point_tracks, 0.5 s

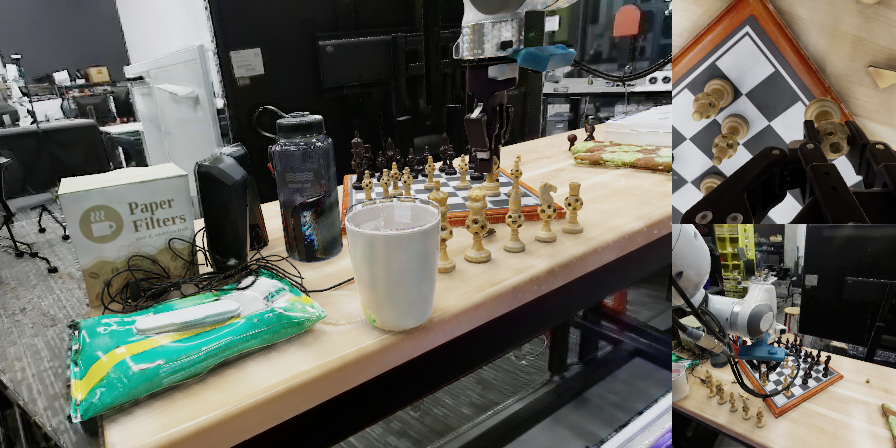R 254 -100 728, 9 94 33, -65 31 -70, 25. Camera 266, -9 -94 -33
0: (491.2, 87.7, 0.688)
1: (495.0, 160.5, 0.743)
2: (483.8, 166.3, 0.712)

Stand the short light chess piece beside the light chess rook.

0: (548.0, 74.3, 0.658)
1: (544.8, 152.9, 0.704)
2: (542.1, 155.4, 0.688)
